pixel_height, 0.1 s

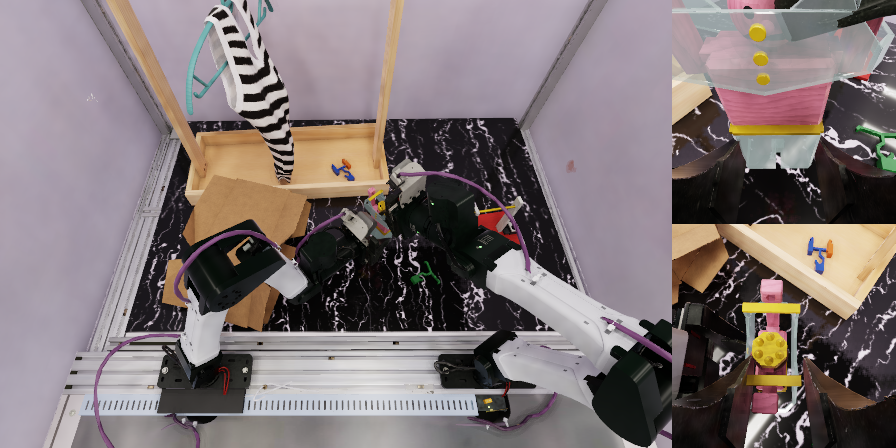R 103 652 415, -56 41 72, 76 -7 64, 40. L 95 758 425, 79 2 61, 61 0 -79, 54. Camera 853, -1 86 51, 100 2 0

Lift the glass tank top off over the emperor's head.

R390207230499500499494 L380231095500500500460
